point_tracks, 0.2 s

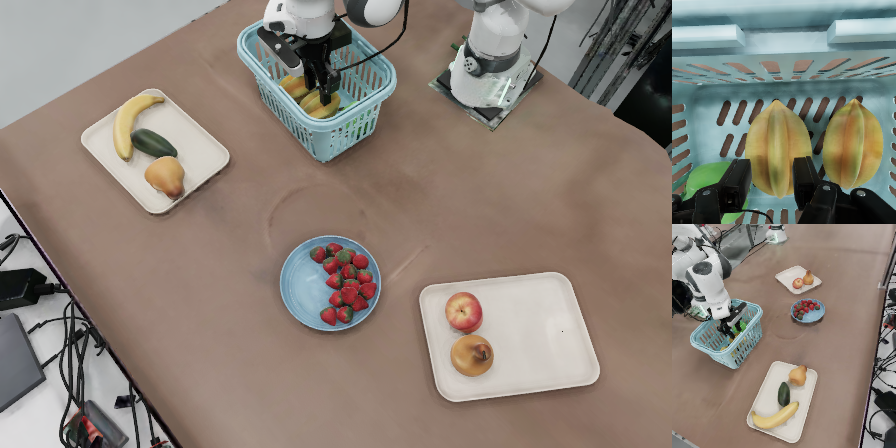R -40 -292 1123, 2 46 89, -61 -69 38, 34. Camera 966, 0 -45 -89
0: (314.7, 49.7, 1.016)
1: (325.4, 98.8, 1.113)
2: (310.6, 84.1, 1.133)

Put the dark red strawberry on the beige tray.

0: (315.0, 28.0, 0.971)
1: (325.0, 81.0, 1.068)
2: (309.9, 65.7, 1.087)
